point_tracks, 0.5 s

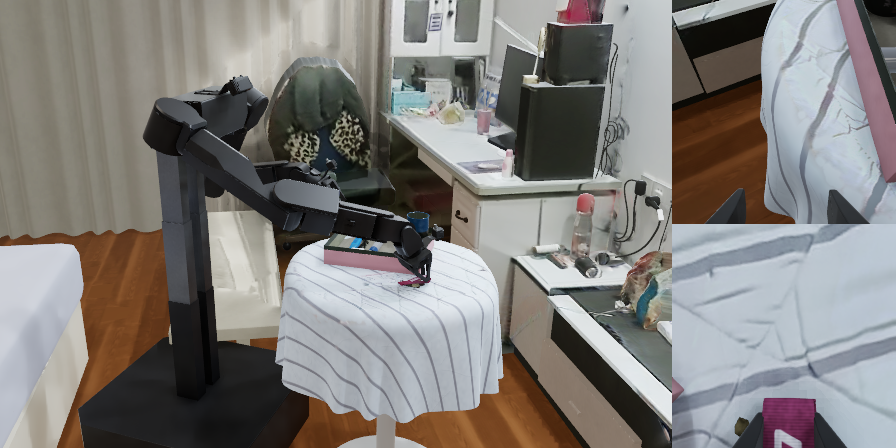R 242 144 1838, 42 77 48, 43 30 -85, 20. L 15 -77 2238, 82 57 -9, -33 33 -89, 36. Camera 788, 0 -94 -34
0: (407.8, 243.6, 1.780)
1: (420.1, 273.9, 1.855)
2: (428.0, 279.1, 1.821)
10: (311.3, 180.8, 2.249)
11: (337.9, 203.4, 2.214)
12: (343.2, 198.4, 2.263)

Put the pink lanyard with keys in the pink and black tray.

0: (409.6, 206.5, 1.739)
1: (425.4, 238.8, 1.808)
2: (429.5, 241.2, 1.791)
10: (311.4, 180.8, 2.249)
11: (338.0, 203.4, 2.214)
12: (343.3, 198.4, 2.263)
